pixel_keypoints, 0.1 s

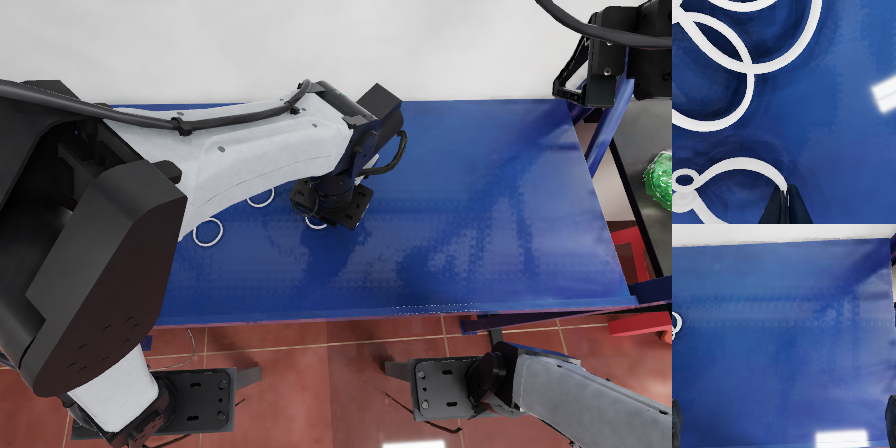R 257 -128 325, -5 -12 99, 100 -1 5, 98. L -9 -11 573, -3 35 94, 89 44 -13, 3. Camera 556, 3 -34 -94

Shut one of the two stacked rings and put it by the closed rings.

R902206500 L496442503500495503489488502
